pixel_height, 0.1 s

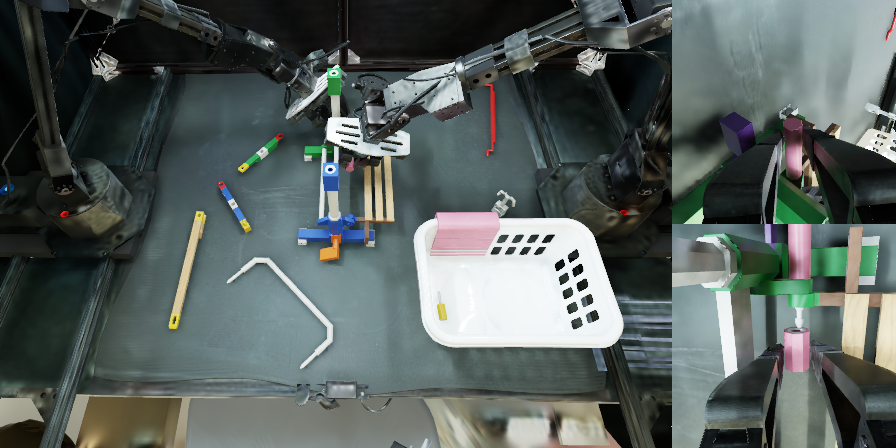R 15 628 493, -29 92 26, 95 31 -1, 15. L 12 628 586, 71 68 -16, 69 -72 -2, 11. Camera 674, -2 87 50, 100 2 0

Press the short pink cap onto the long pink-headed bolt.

R351165046500500500485 L347127046500499500489
